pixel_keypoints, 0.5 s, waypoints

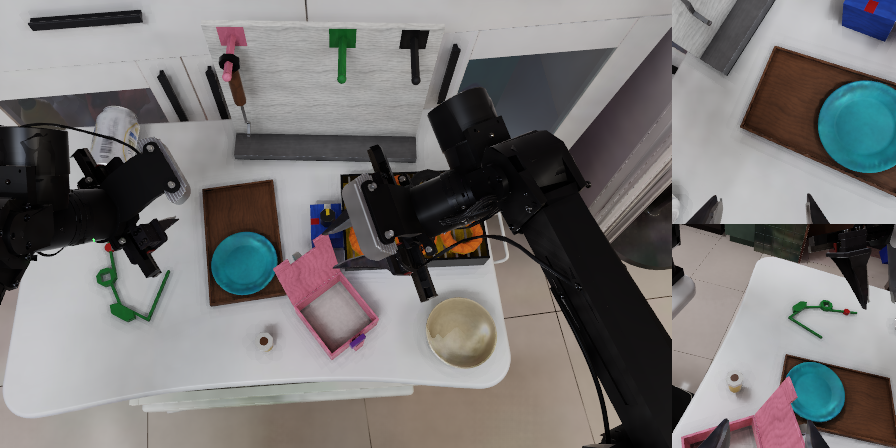R 3 26 571, -85 37 37, -30 -92 24, 38. L -221 -22 656, 38 -12 92, 53 84 -12, 44. Camera 761, 0 -38 -93

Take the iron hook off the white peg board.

R602472500511575499495496501 L304417432381378439332348430
